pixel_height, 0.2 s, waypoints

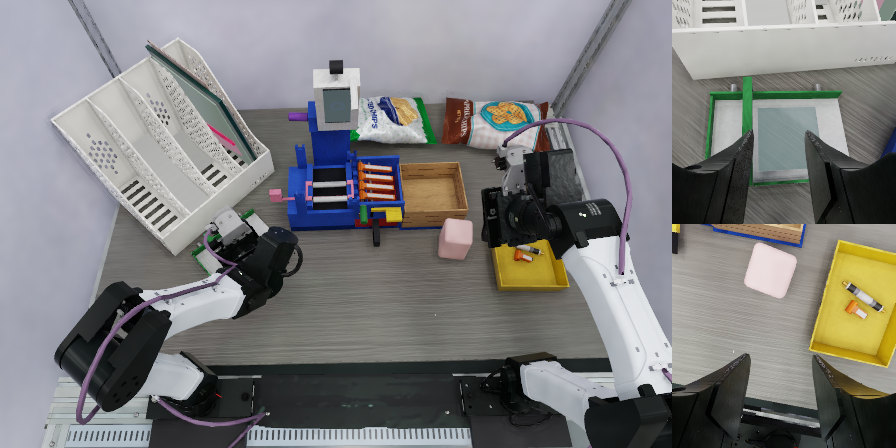R 283 744 399, -13 82 56, 98 2 20, 49. L -237 862 445, -57 30 77, 78 -11 62, 39. Camera 964, -2 87 49, 100 2 0

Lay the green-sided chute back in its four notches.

R499227214500504498501 L226251090493497510502
